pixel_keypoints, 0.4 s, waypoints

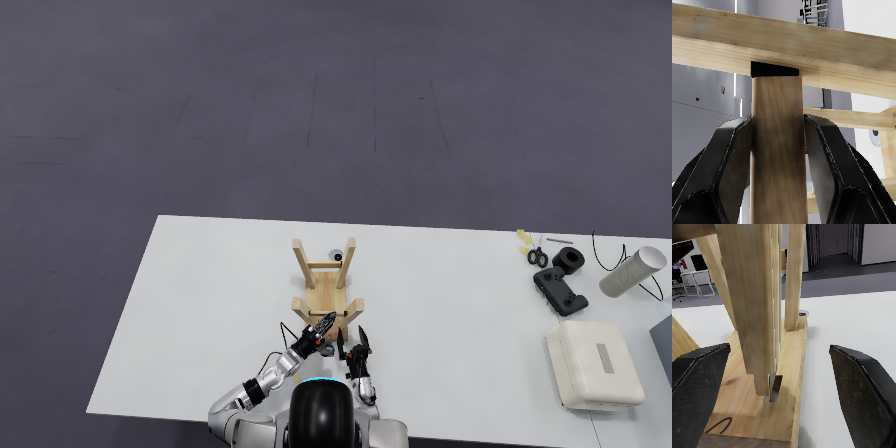R 42 312 1141, -18 -83 53, 96 -4 26, 56. L -8 258 1089, 68 -65 35, -2 45 89, 28. Camera 1207, 3 -57 -82

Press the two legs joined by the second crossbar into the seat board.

R521722497501662497522657496 L467686500497638489497636512
